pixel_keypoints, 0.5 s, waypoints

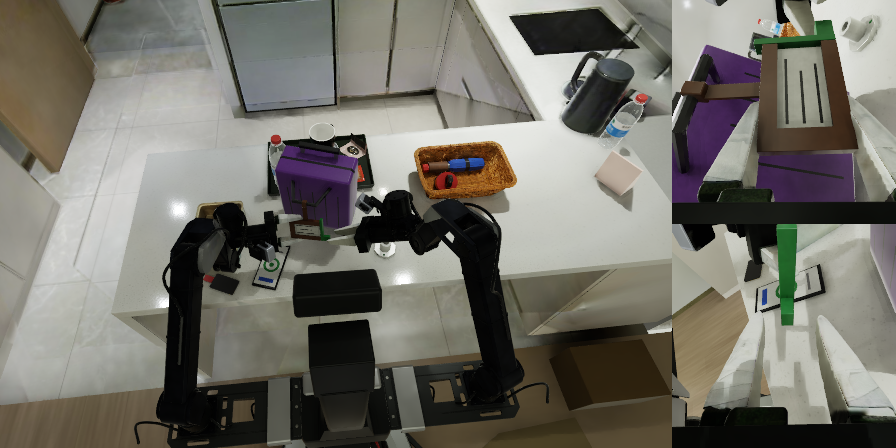R -2 33 1027, -93 9 35, 25 -53 81, 35. L -105 11 1042, 98 -14 13, 5 85 53, 58. Camera 1018, -2 -55 -83

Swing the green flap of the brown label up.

R535515507490528510495513504 L417516500462515490461498511
